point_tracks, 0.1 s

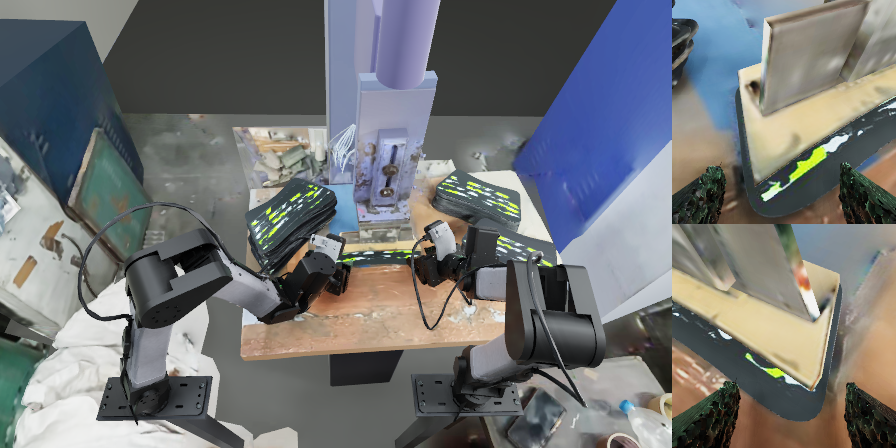R 200 79 956, -50 -14 86, 83 -38 42, 58. L 6 85 951, 44 -34 83, 89 31 -34, 62. Camera 853, 0 -57 -82
0: (457.5, 269.0, 0.854)
1: (407.2, 264.0, 0.940)
2: (431.3, 250.4, 0.973)
10: (314.1, 283.2, 0.851)
11: (353.9, 265.6, 0.937)
12: (323.2, 254.0, 0.965)

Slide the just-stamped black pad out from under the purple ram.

0: (456.3, 270.3, 0.862)
1: (405.6, 263.6, 0.945)
2: (429.7, 250.1, 0.979)
10: (314.1, 281.9, 0.857)
11: (354.1, 264.7, 0.942)
12: (324.0, 253.0, 0.970)
